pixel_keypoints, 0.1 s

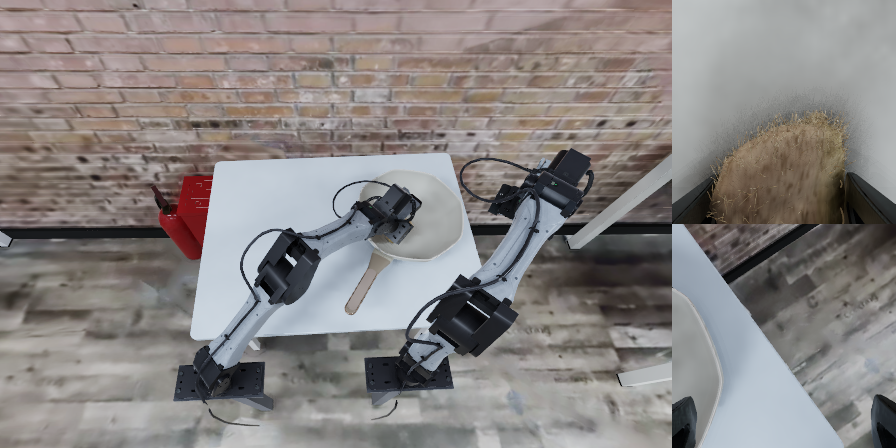R 416 -21 816, 25 9 96, 84 46 -27, 87. L 184 3 1064, 44 7 90, 67 64 -38, 59. Camera 950, 1 -51 -86

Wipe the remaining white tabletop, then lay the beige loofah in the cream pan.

R696476500657470501706504499 L549497499573517495550486502
